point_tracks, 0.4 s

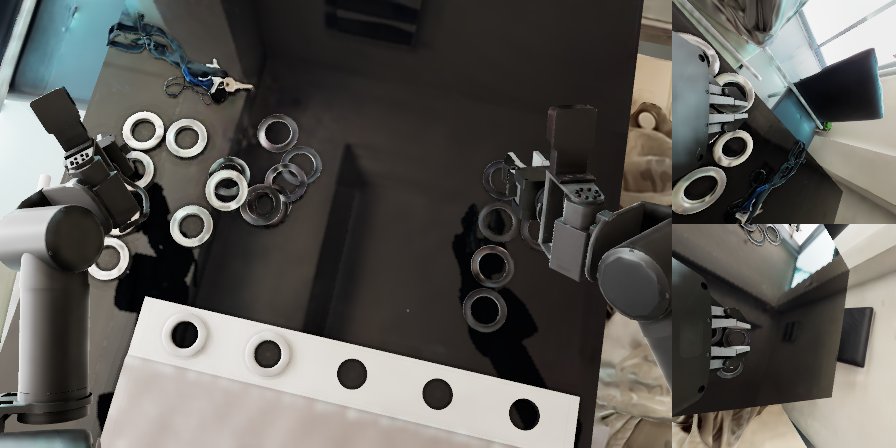R 264 -84 893, -3 -45 89, 100 -6 1, 30. L -370 -120 994, -34 -37 86, 87 -48 13, 13. Camera 968, 0 -25 -97
0: (553.9, 199.6, 0.786)
1: (507.3, 164.8, 0.893)
2: (542.7, 162.9, 0.894)
10: (99.8, 170.3, 0.891)
11: (108.1, 142.1, 0.997)
12: (88.5, 152.2, 0.992)

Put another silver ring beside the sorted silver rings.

0: (553.8, 199.6, 0.786)
1: (507.1, 164.8, 0.893)
2: (542.7, 162.8, 0.894)
10: (104.0, 174.3, 0.904)
11: (115.4, 144.5, 1.011)
12: (88.9, 158.0, 1.005)
